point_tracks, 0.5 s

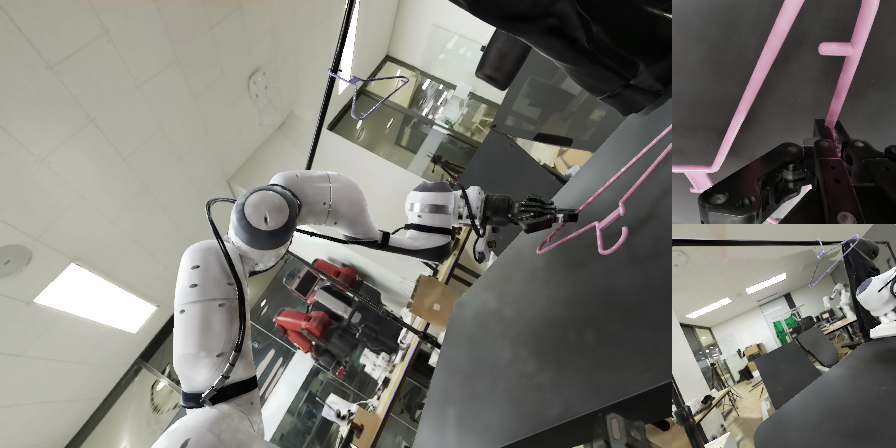R 495 -18 702, 86 10 -50, 46 -56 69, 7. Camera 339, -86 -48 18
0: (506.8, 211.1, 0.762)
1: (570.4, 219.0, 0.693)
2: (570.1, 212.2, 0.711)

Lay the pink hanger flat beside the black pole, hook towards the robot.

0: (518.1, 214.2, 0.765)
1: (582.8, 220.1, 0.697)
2: (582.3, 214.9, 0.710)
